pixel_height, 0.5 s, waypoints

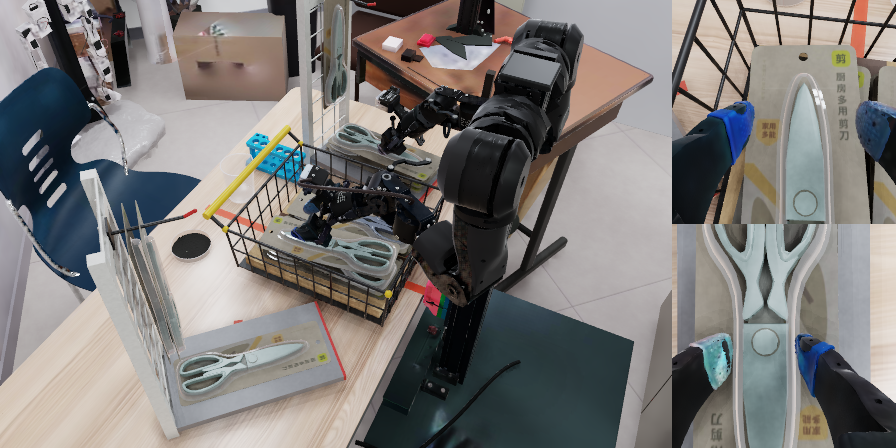R 119 877 1096, -48 81 34, 58 0 82, 38. L -65 821 794, -75 61 24, 31 1 95, 61. Camera 965, 0 72 69, 100 0 0

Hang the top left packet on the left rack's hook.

R385144090501499503476 L301222142499500499499
